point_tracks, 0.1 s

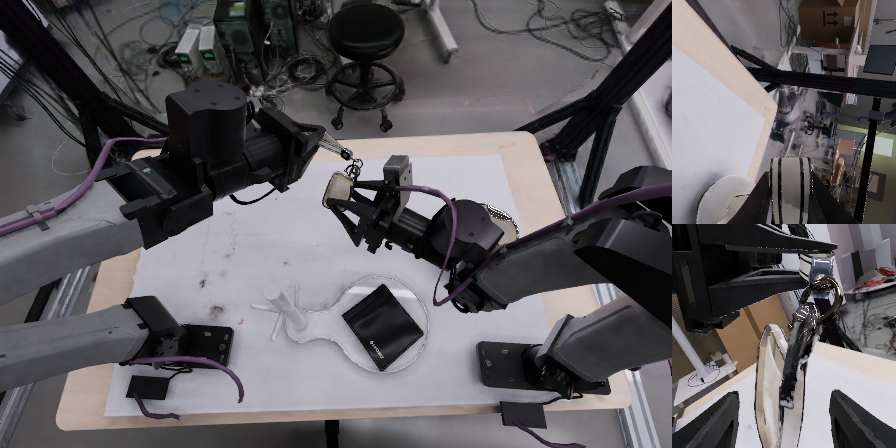R 10 -44 505, -86 -47 19, 46 -58 67, 48. L -30 -133 488, 65 -43 63, 24 -66 -71, 13. Camera 616, -3 -43 -90
0: (411.9, 231.9, 0.483)
1: (332.4, 207.4, 0.483)
2: (351.8, 184.9, 0.528)
10: (251.8, 160.8, 0.413)
11: (318.6, 126.8, 0.476)
12: (314.2, 145.6, 0.500)

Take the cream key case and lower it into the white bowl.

0: (408.8, 229.8, 0.483)
1: (330.9, 203.6, 0.485)
2: (347.2, 184.7, 0.524)
10: (251.9, 160.8, 0.413)
11: (317.7, 130.7, 0.481)
12: (315.1, 142.0, 0.495)
